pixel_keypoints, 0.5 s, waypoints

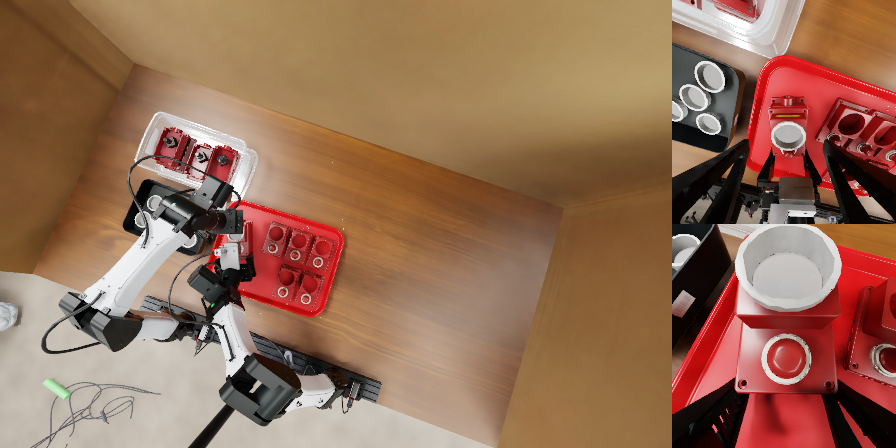R -311 105 916, -2 -51 86, 100 -4 0, 67. L -317 -1 821, -2 8 100, 100 -1 2, 78. Camera 944, 0 -11 -99

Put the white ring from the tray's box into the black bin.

R395584500400548499414547499 L378497506414504503377505506
